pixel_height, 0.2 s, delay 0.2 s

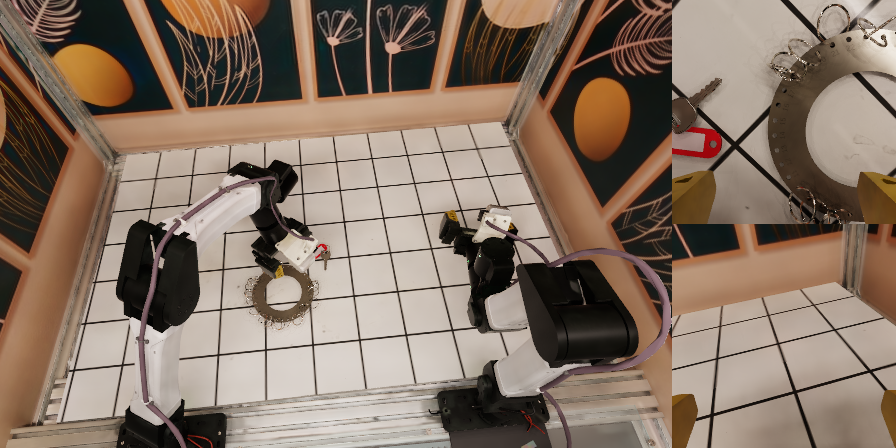R 285 751 487, 12 18 98, 99 10 -14, 93. L -121 799 415, 24 95 -18, -64 2 -77, 66. Camera 860, -2 84 54, 100 3 0

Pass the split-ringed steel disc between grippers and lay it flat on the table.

R475219109 L295265049497500501489
